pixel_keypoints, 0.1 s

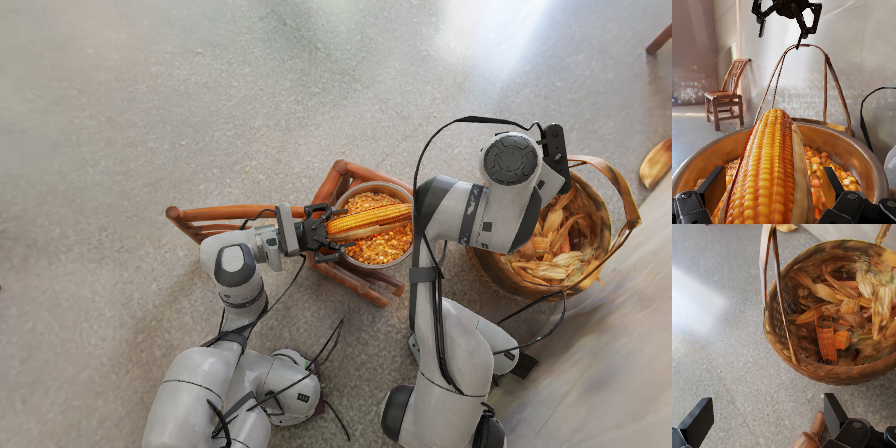R 365 -113 882, 37 -7 92, 15 99 2, 88. L 35 8 1003, 97 -18 13, 21 93 -29, 80. Camera 1412, 0 -28 -96

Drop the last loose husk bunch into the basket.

R670417500666386500673456500 L448521475502534475494479473
